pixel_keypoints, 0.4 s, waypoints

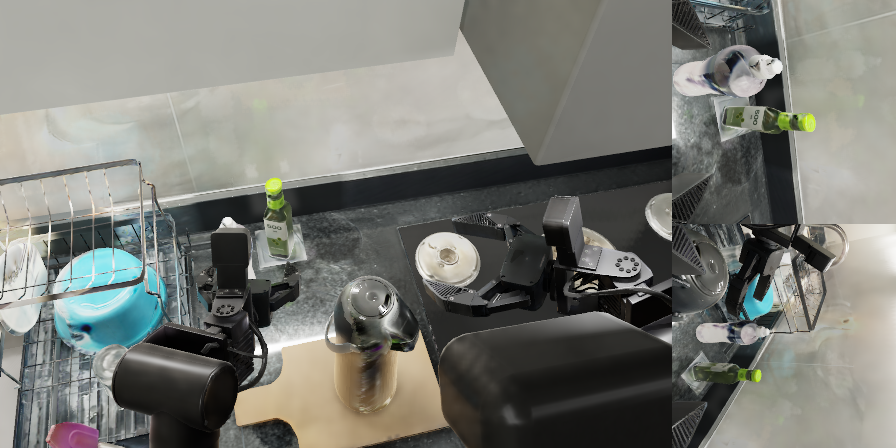R 128 40 836, -84 -15 52, 45 -73 52, 103. L -130 68 983, 1 -32 95, 100 -1 -1, 103. Camera 1068, 0 -57 -82

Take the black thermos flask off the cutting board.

R608613500508651478536538483
